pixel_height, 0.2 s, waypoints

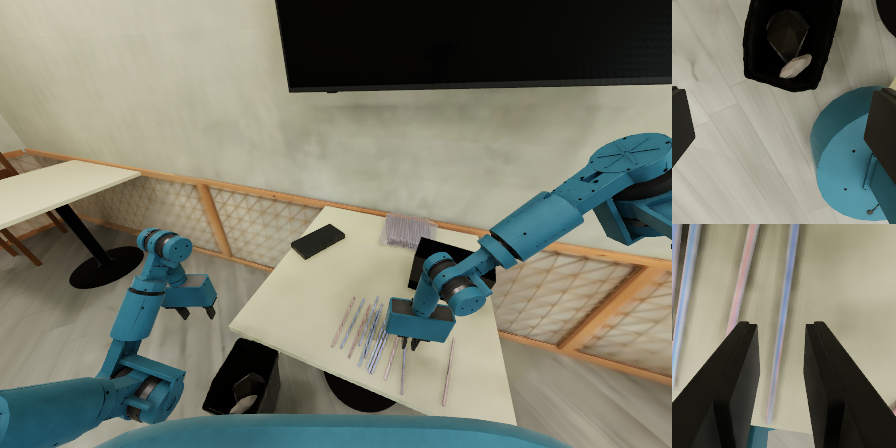R 195 616 314, -1 100 1, 98 1 -17, 18. L -421 631 411, 0 100 1, 100 0 1, 72. Base. Camera 684, 0 58 82, 100 0 0

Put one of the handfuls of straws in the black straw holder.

R407346053499505500502 L199314052500500500500 B500500500
